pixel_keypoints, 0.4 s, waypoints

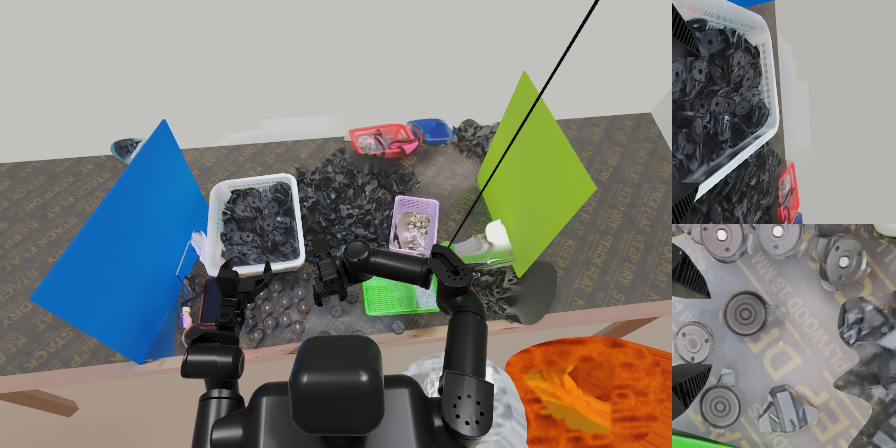R -17 246 1246, 1 56 83, 97 -22 13, 54. L -247 100 1129, 9 -66 74, 100 7 -6, 94. Camera 1217, -1 -56 -83

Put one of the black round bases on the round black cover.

R499605509488632508512622509
